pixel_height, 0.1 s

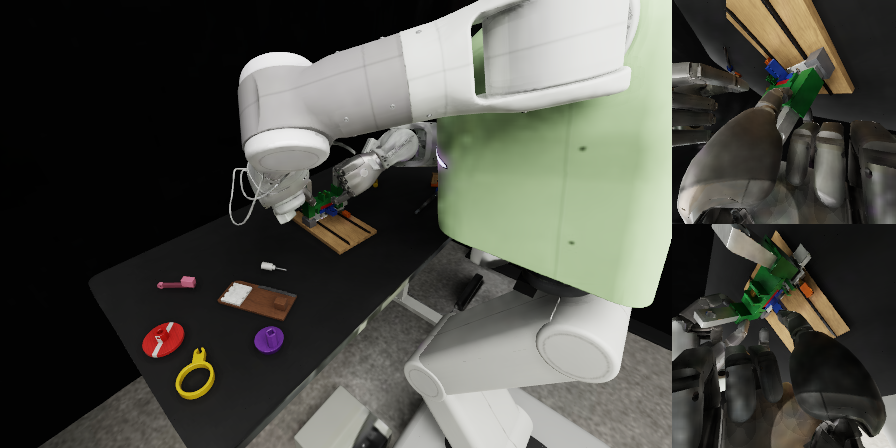R 9 446 777, -52 69 50, 75 9 66, 28, tips -46 -78 197, -43 -113 197, -24 -79 96, -4 -83 91, 16 -88 80. L -85 467 782, 41 84 37, -68 1 73, 30, tips -44 75 197, -44 115 197, -25 76 99, -5 79 94, 14 82 85. Camera 564, 0 57 82, 100 0 0

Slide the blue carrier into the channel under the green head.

R340196118500500500503t500500500i500500500 L308201096500500500470t500499500i500500500r500500500
